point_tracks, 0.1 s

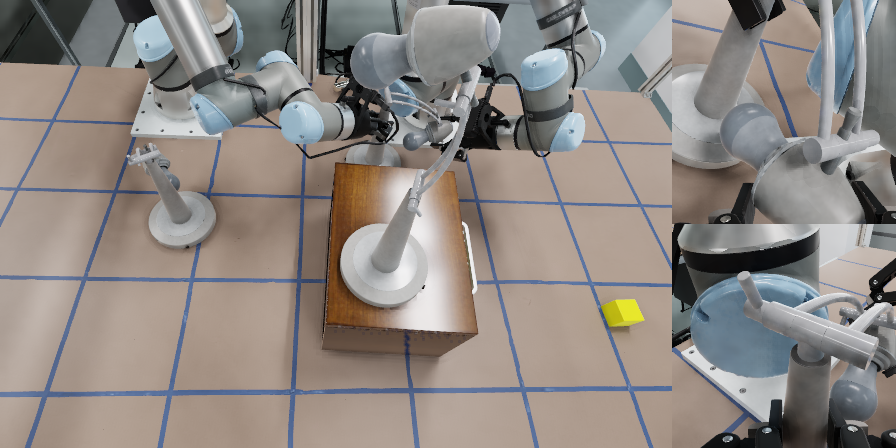R 119 -255 911, 62 -22 75, 65 68 -34, 30. L 266 -238 958, -63 -19 75, 31 -95 2, 68. Camera 825, 7 -50 -87
0: (356.0, 121.8, 0.821)
1: (377.0, 115.3, 0.920)
2: (391.2, 127.1, 0.903)
10: (480.8, 133.0, 0.867)
11: (443.3, 116.9, 0.959)
12: (433.0, 148.7, 0.957)

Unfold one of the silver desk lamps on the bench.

0: (356.0, 121.8, 0.821)
1: (381.2, 118.8, 0.915)
2: (386.8, 123.5, 0.908)
10: (488.0, 125.5, 0.847)
11: (447.5, 118.2, 0.941)
12: (442.6, 136.5, 0.942)
